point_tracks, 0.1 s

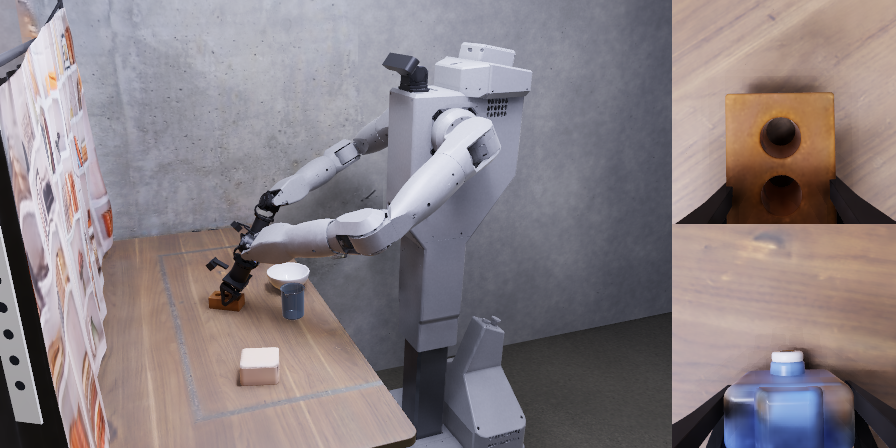R -327 114 2210, -41 91 7, -51 -29 81, 64. L -346 239 1907, -43 81 41, 22 -34 91, 48. Base. Head 0 54. Camera 905, 0 -94 -34
0: (260.6, 225.4, 2.201)
1: (252.1, 258.8, 2.176)
2: (243.3, 251.1, 2.244)
10: (241.4, 269.7, 1.858)
11: (231.7, 294.1, 1.938)
12: (223.5, 303.8, 1.876)
base: (0.000, 0.000, 0.000)
head: (0.000, 0.948)

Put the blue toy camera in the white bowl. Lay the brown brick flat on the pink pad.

0: (260.6, 225.3, 2.202)
1: (249.9, 256.8, 2.193)
2: (245.4, 252.9, 2.228)
10: (241.4, 269.7, 1.859)
11: (229.2, 297.1, 1.918)
12: (226.2, 300.6, 1.896)
base: (0.000, 0.000, -0.001)
